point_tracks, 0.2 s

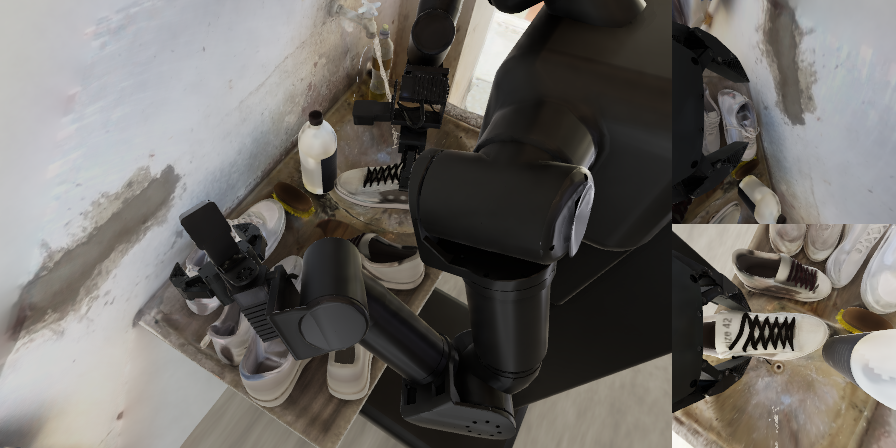R 164 -111 965, 3 56 83, 16 -82 55, 82. L -223 40 704, -54 -22 81, 75 -56 34, 103. Camera 887, 0 -52 -85
0: (411.3, 140.2, 0.866)
1: (403.5, 194.1, 0.937)
2: (406.5, 161.4, 0.993)
10: (229.8, 268.8, 0.607)
11: (236.9, 227.0, 0.725)
12: (175.6, 268.4, 0.683)

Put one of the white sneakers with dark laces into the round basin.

0: (422.5, 122.3, 0.895)
1: (413.8, 168.4, 0.981)
2: (419.3, 149.9, 1.012)
